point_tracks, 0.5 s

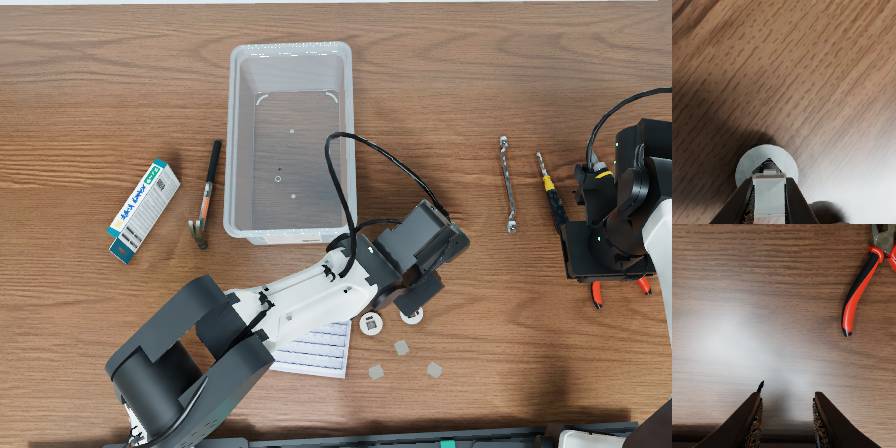R 320 57 803, 2 35 94, 100 -4 -1, 26. L 117 72 915, 36 8 93, 61 74 -30, 15. Camera 926, -3 -34 -94
0: (624.5, 237.0, 0.691)
1: (568.5, 269.1, 0.803)
2: (604.3, 267.8, 0.803)
10: (393.2, 272.8, 0.803)
11: (424.1, 282.9, 0.909)
12: (408.4, 264.5, 0.920)

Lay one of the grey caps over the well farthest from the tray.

0: (624.5, 237.0, 0.691)
1: (568.5, 268.9, 0.803)
2: (604.2, 267.6, 0.803)
10: (395.5, 271.3, 0.807)
11: (426.6, 279.5, 0.913)
12: (412.3, 262.8, 0.923)
